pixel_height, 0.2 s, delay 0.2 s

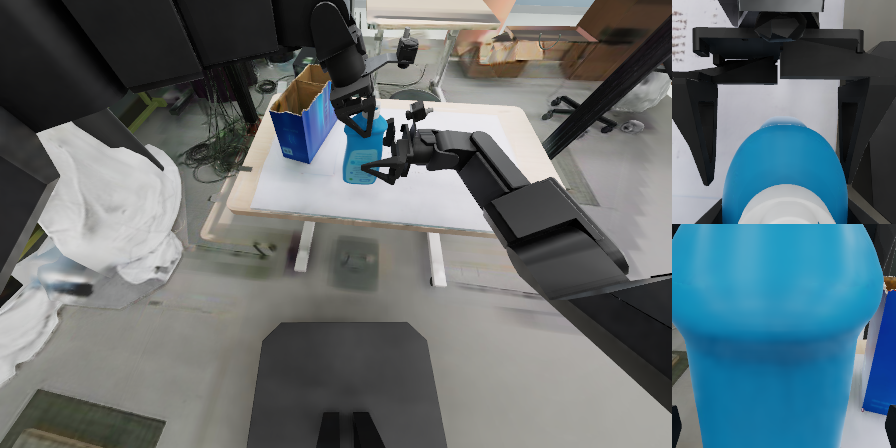R 66 332 381, -100 6 5, 5 0 100, 98. L 55 262 379, 39 92 -3, -4 -1 -100, 51. Base. Camera 485, -1 87 50, 100 1 0

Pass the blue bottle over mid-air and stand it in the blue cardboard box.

R366151153500500500502 L366117233502499498458 B500500500
